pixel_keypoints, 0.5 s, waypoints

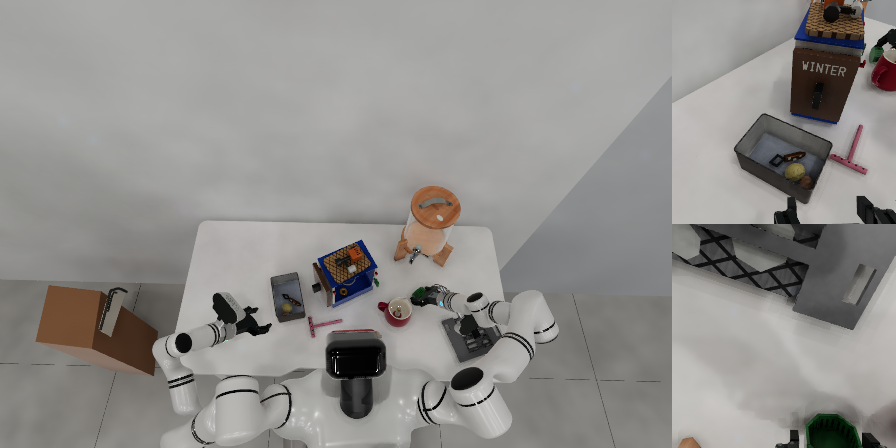R 300 249 1430, -31 5 95, -82 50 -29, 61. L -234 293 1258, 47 1 88, 68 64 -37, 62. Camera 1396, 0 -50 -87

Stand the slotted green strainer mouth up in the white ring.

R602612505593595506574616504 L398653500433655500417627500
